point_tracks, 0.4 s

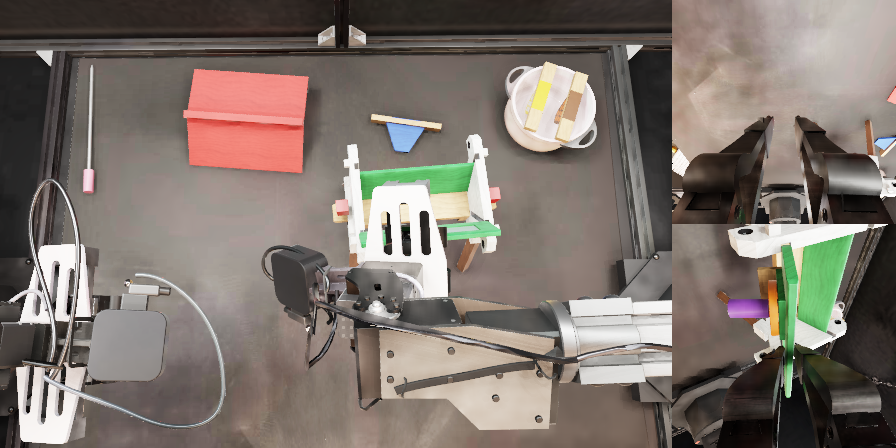R 90 16 491, 29 -27 92, -9 -96 -25, 5. L -195 109 484, 32 19 93, -1 -98 20, 15. Camera 705, -1 -20 -98
0: (406.8, 285.9, 0.381)
1: (426.9, 252.0, 0.494)
2: (425.7, 227.6, 0.488)
10: (25.4, 338.9, 0.372)
11: (137.6, 317.6, 0.487)
12: (134.8, 354.4, 0.480)

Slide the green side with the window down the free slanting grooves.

0: (408.6, 284.0, 0.383)
1: (428.9, 248.7, 0.496)
2: (428.2, 229.5, 0.491)
10: (25.6, 339.0, 0.372)
11: (137.7, 317.3, 0.487)
12: (134.8, 354.9, 0.480)
